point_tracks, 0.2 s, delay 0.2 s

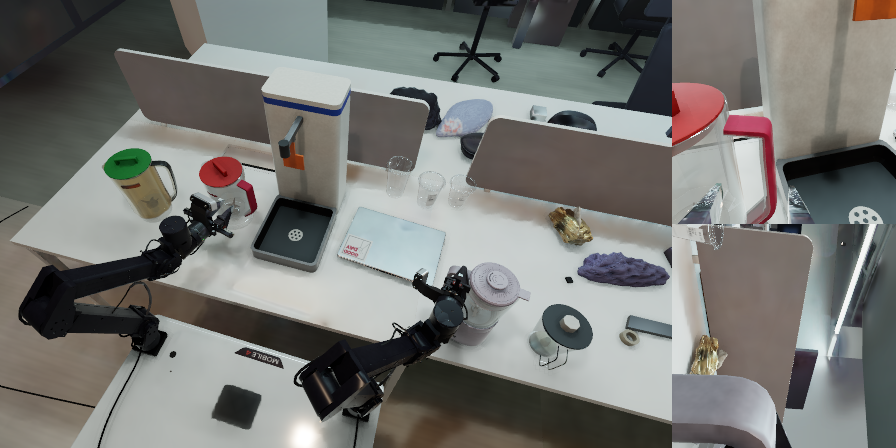R 320 120 926, 49 -69 53, -5 -63 -78, 10. L -322 -52 1073, 49 -65 59, 87 42 -25, 35. Camera 1056, 1 -60 -80
0: (447.2, 310.4, 0.862)
1: (461.4, 274.6, 0.938)
2: (464.0, 268.3, 0.914)
10: (196.9, 233.3, 1.002)
11: (233.6, 210.1, 1.066)
12: (218.6, 202.3, 1.080)

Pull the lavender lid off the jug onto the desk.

0: (447.2, 310.4, 0.862)
1: (461.8, 273.6, 0.934)
2: (463.5, 269.4, 0.918)
10: (193.6, 233.6, 0.991)
11: (231.1, 210.7, 1.055)
12: (215.8, 202.7, 1.070)
